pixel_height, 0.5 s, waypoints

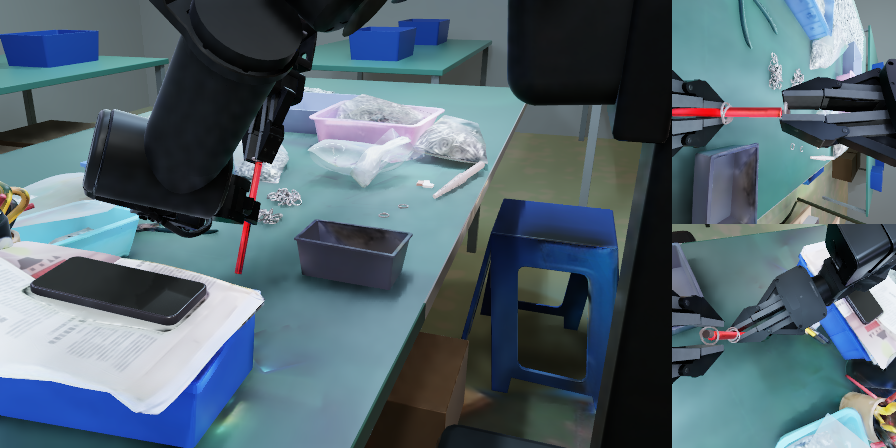R -107 216 871, -17 87 -47, -70 23 68, 19. L -122 289 821, 30 50 81, 94 0 -34, 10. Camera 389, 0 35 94, 100 0 0

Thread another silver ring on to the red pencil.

R260159164500500499489 L247213099500500500490
